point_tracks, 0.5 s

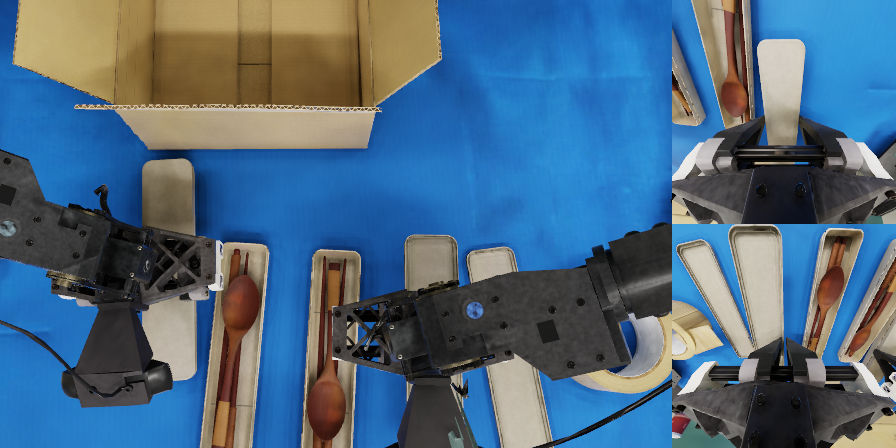R 70 109 602, -2 21 98, -100 -1 -2, 2. L -178 58 650, 4 21 98, -100 6 3, 55. Camera 681, 2 -21 -98
0: (427.9, 329.7, 0.485)
1: (418.6, 335.7, 0.603)
2: (396.3, 335.5, 0.602)
10: (123.8, 261.3, 0.532)
11: (131.6, 281.3, 0.651)
12: (202.4, 276.9, 0.648)

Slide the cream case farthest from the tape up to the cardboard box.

0: (427.6, 329.9, 0.485)
1: (417.5, 335.8, 0.603)
2: (397.0, 335.6, 0.602)
10: (123.5, 254.1, 0.535)
11: (136.4, 274.8, 0.653)
12: (196.1, 271.0, 0.651)
